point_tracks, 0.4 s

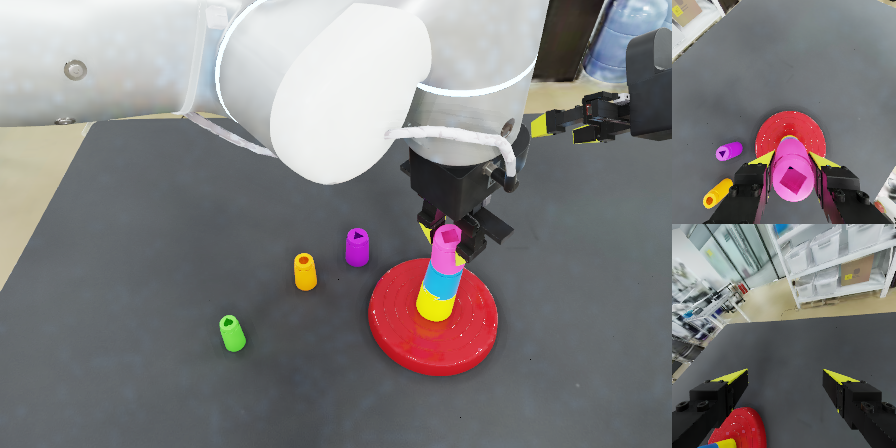R 298 -120 637, -51 5 86, 86 0 51, 85. L 130 24 555, 15 58 80, 62 58 -53, 37. Camera 592, -2 -66 -75
0: (660.8, 110.2, 0.534)
1: (536.0, 128.9, 0.610)
2: (585.5, 136.9, 0.664)
10: (453.5, 176.1, 0.459)
11: (467.7, 260.2, 0.540)
12: (430.9, 230.4, 0.571)

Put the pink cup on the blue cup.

10: (462.9, 172.3, 0.470)
11: (460.4, 259.2, 0.550)
12: (433.2, 237.1, 0.572)
